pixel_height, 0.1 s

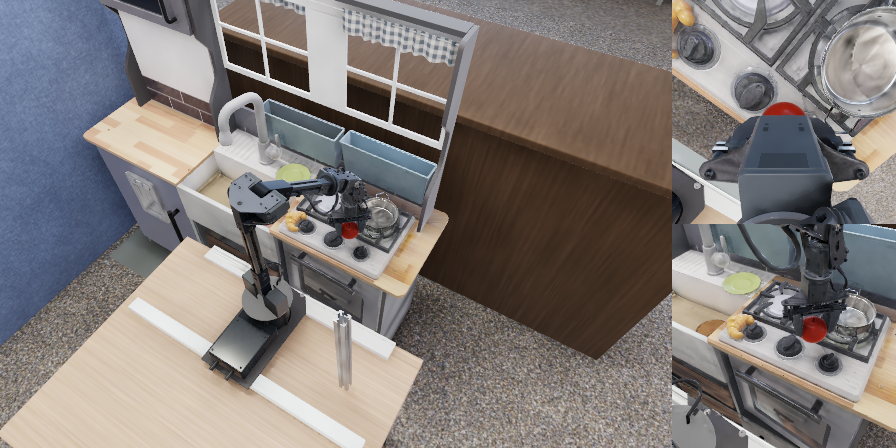R 28 885 685, 0 100 1, 99 -1 16, 43. Camera 958, 0 79 62, 100 0 0

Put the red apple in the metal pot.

R353223080499499501457
